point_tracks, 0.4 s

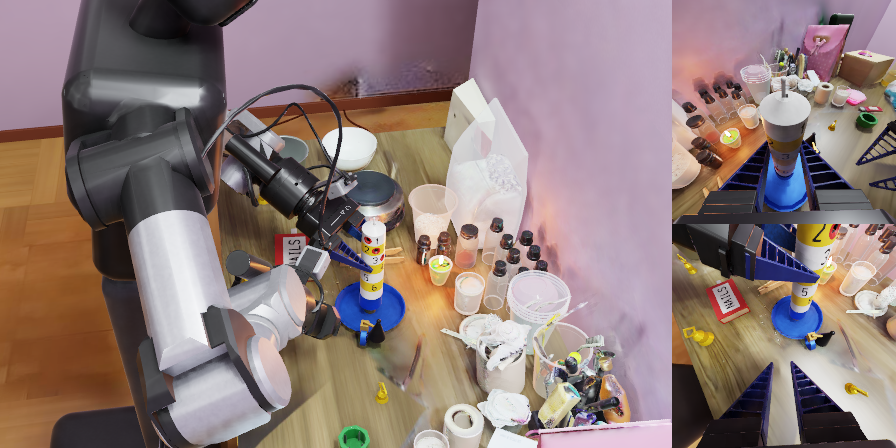R -27 161 1347, 28 13 95, 91 28 -30, 26. L 66 62 1384, 77 62 -14, -56 55 -62, 40. Camera 1110, 0 -74 -67
0: (296.4, 319.1, 1.233)
1: (307.2, 316.1, 1.354)
2: (332.4, 325.0, 1.340)
10: (320.5, 217.0, 1.401)
11: (365.3, 270.5, 1.365)
12: (383.7, 250.3, 1.402)

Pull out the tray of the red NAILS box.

0: (296.4, 319.2, 1.233)
1: (307.1, 316.1, 1.354)
2: (332.4, 325.0, 1.340)
10: (320.7, 217.5, 1.401)
11: (362.1, 274.9, 1.358)
12: (387.2, 247.2, 1.409)
